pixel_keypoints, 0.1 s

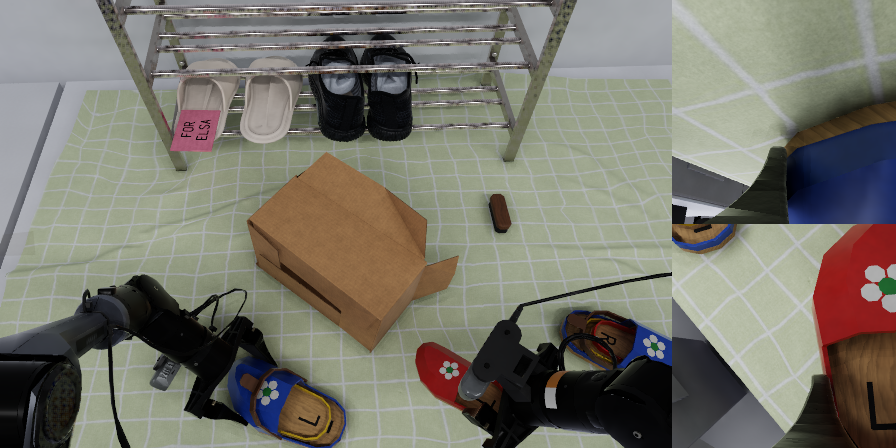R 184 212 636, -35 28 89, 61 -66 45, 54. L -121 240 743, 57 64 52, 40 -77 50, 82. Camera 777, 0 -54 -84

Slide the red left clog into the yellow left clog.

R700779490627793505639759477 L359683500428716487407776513
